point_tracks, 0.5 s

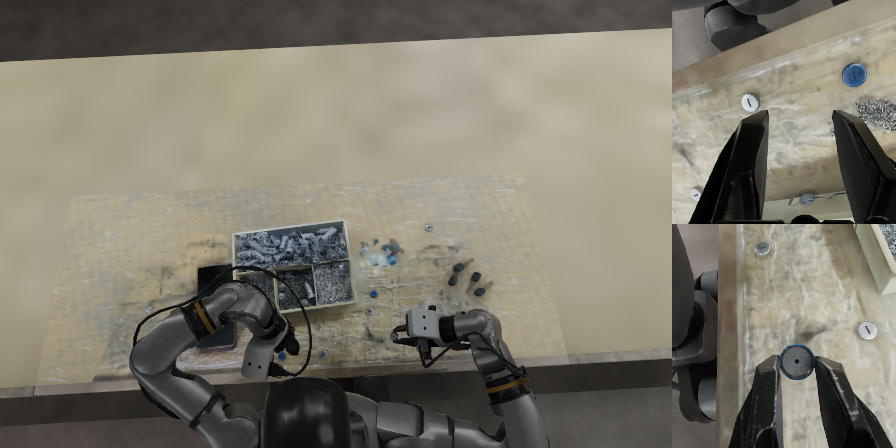R 125 224 841, -74 27 61, 4 -90 44, 17. L -95 250 836, 24 62 75, -91 -12 39, 30. Camera 951, -1 -35 -94
0: (453.2, 328.9, 0.768)
1: (398.8, 345.1, 0.833)
2: (398.3, 326.7, 0.849)
10: (266.3, 322.8, 0.746)
11: (277.5, 346.5, 0.845)
12: (299.3, 352.4, 0.826)

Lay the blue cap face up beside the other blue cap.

0: (442.1, 325.9, 0.751)
1: (377.1, 336.3, 0.781)
2: (376.9, 324.2, 0.793)
10: (259.4, 308.7, 0.714)
11: (294.6, 341.4, 0.794)
12: (313.5, 341.8, 0.761)
